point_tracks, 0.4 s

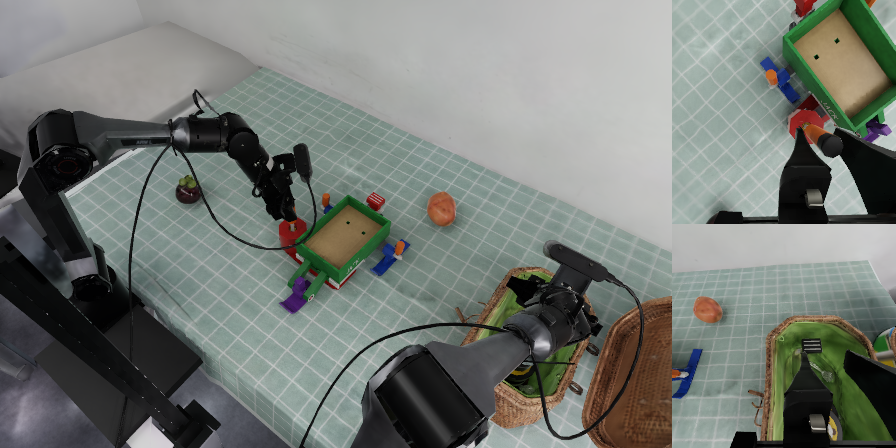R 366 130 754, 40 7 92, 79 48 -38, 48. L -96 -33 923, 33 53 78, 17 78 -60, 40. Camera 826, -1 -62 -79
0: (554.3, 307.9, 0.644)
1: (531.3, 289.6, 0.767)
2: (570.1, 311.4, 0.741)
10: (263.7, 172.8, 0.829)
11: (291.5, 219.5, 0.905)
12: (288.4, 197.8, 0.941)

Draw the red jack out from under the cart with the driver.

0: (554.3, 307.6, 0.644)
1: (531.1, 289.3, 0.767)
2: (570.2, 311.2, 0.741)
10: (263.8, 169.4, 0.833)
11: (288.5, 219.8, 0.903)
12: (292.3, 197.8, 0.939)
